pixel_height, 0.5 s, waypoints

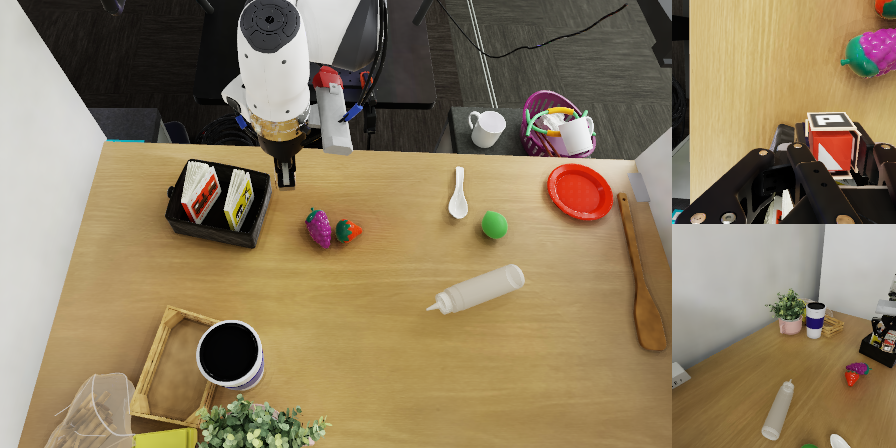R -54 713 445, 1 100 2, 12 2 -99, 35. Camera 828, 4 90 44, 100 -5 0

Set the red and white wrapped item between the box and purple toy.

R293196029498505501465
